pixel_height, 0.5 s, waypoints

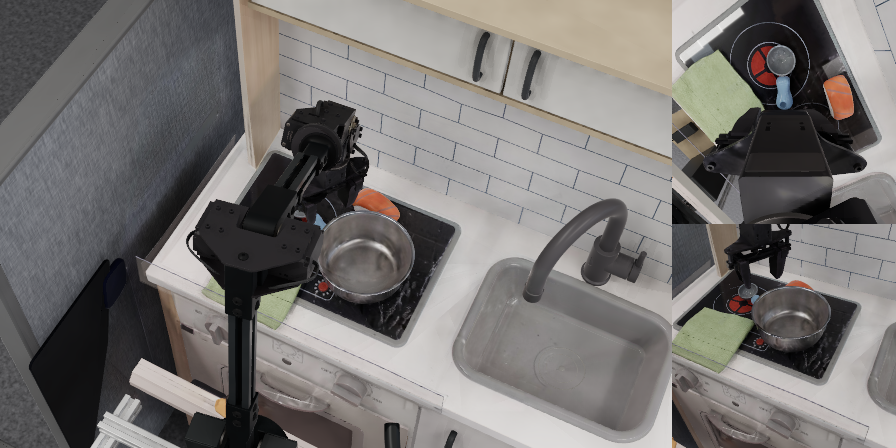R 7 1036 717, -2 100 3, 85 1 53, 47. Camera 1190, 1 83 55, 100 -2 0

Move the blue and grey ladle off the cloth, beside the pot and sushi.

R308195155504497501501
